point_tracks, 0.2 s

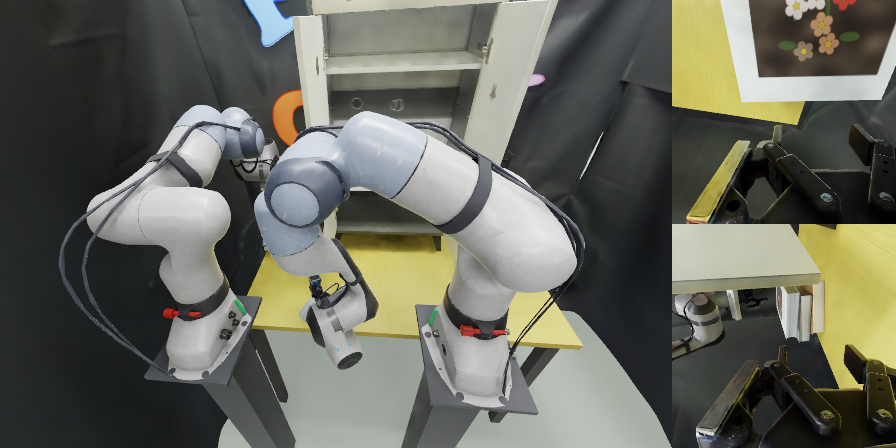R -87 198 949, -35 -40 85, 10 88 46, 62. L -291 -151 1415, 2 57 82, -99 11 -6, 70. Camera 862, -6 -80 -59
0: (321.6, 302.4, 0.848)
1: (309.4, 270.9, 0.931)
2: (312.7, 289.3, 0.968)
10: (275.7, 179.0, 1.316)
11: (271.6, 196.0, 1.412)
12: (288.9, 194.2, 1.418)

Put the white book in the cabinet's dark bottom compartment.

0: (320.7, 301.9, 0.850)
1: (308.6, 270.6, 0.933)
2: (312.0, 289.0, 0.971)
10: (277.5, 184.7, 1.357)
11: (273.6, 201.1, 1.453)
12: (290.3, 199.2, 1.458)
